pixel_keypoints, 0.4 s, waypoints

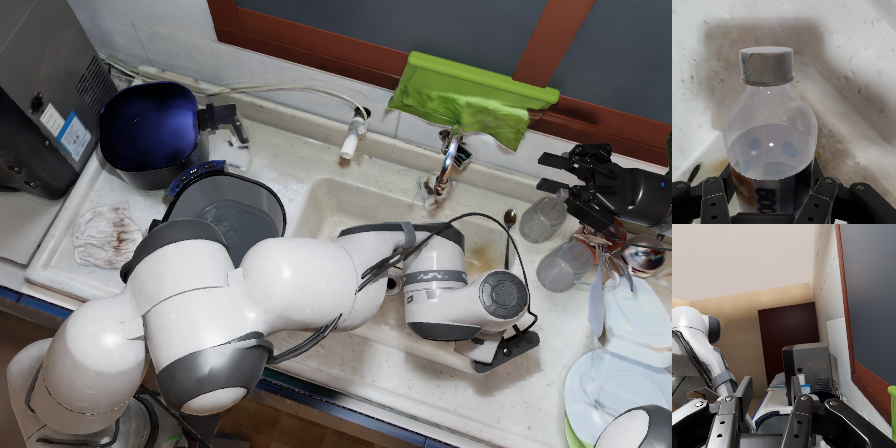R 298 -73 793, -97 -25 -5, 20 -85 48, 40. L 269 188 1123, 10 26 96, -90 44 -2, 65. Camera 1193, 0 -37 -93

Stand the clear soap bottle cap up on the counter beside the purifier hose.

R790455500710447501711399499 L549525514557574497573551498
